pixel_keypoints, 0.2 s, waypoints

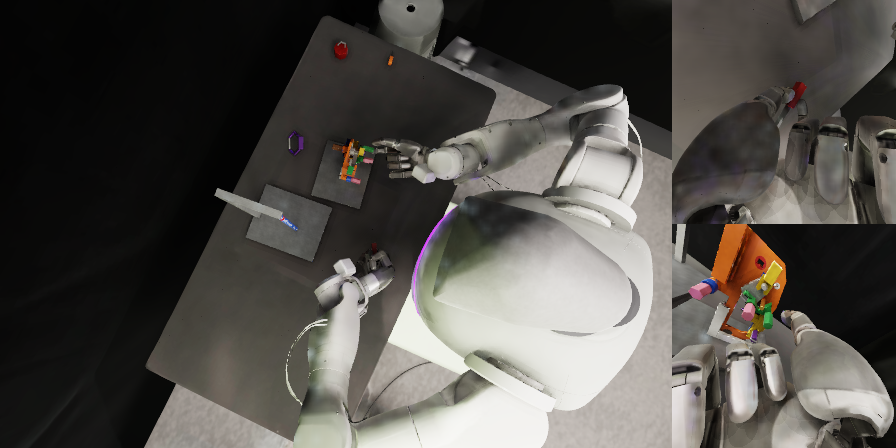R 103 -201 978, -99 -12 -3, 6 -24 -97, 38, tips -55 -63 201, -52 -109 200, -29 -70 100, -9 -76 95, 8 -85 85. L 109 78 1029, 3 -72 69, 100 -2 -7, 11, tips -42 87 190, -41 104 190, -23 78 97, -4 79 90, 17 85 83. Camera 1089, 0 -9 -100

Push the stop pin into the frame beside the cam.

R586394502540394505544378497 L541594503542538499535538497t500500500i500500500m500500500
